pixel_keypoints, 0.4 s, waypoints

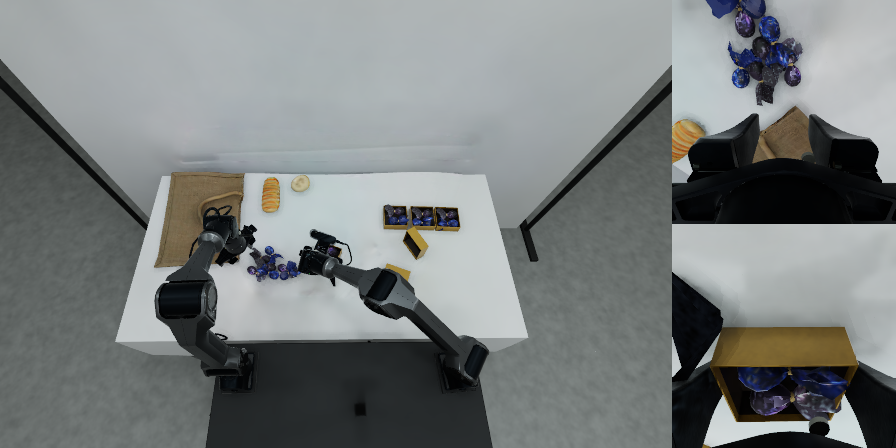R -40 122 1206, 15 8 99, -93 -34 17, 85. L -289 86 1075, -3 36 93, -63 72 -30, 47. Camera 1141, 0 -48 -88

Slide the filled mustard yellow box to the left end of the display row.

R499537519516541521490533515 L397523500398556499415528501
